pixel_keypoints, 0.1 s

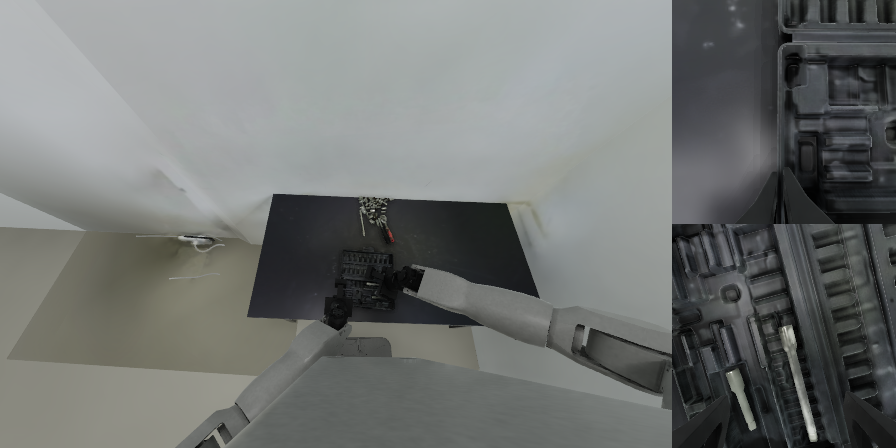R 173 242 896, -32 32 89, 34 -84 42, 69. L 13 298 915, 4 -8 100, 100 8 -3, 4. Base. Head 0 63. Camera 976, -1 -46 -89

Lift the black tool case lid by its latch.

R558581502536601503546568505 L503629498505609499502609498 B500500500
